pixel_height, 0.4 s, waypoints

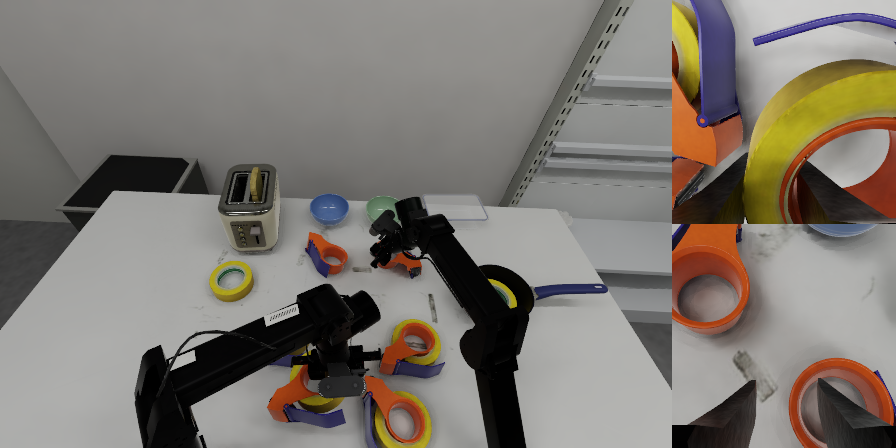R 130 706 587, -41 80 44, 65 -9 75, 37. L 23 691 234, 16 98 -14, -99 17 0, 27. Camera 802, 1 72 70, 100 -2 0

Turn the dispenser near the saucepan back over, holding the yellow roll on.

R379251084498501495499 L340396075504508525473
